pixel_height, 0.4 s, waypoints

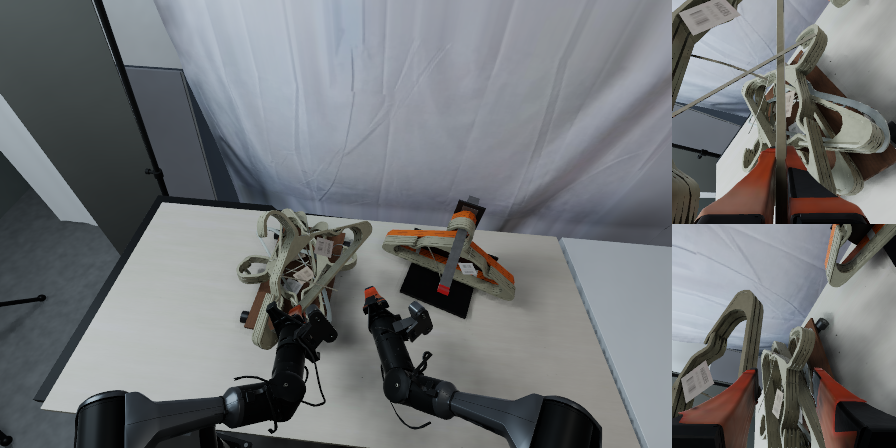R 105 735 412, -17 23 96, 37 92 -15, 44. L -70 735 376, 1 43 90, 56 74 -37, 6. Camera 946, 2 75 66, 100 -2 0

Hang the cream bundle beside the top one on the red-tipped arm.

R360307245490475504501 L298324206513528529494
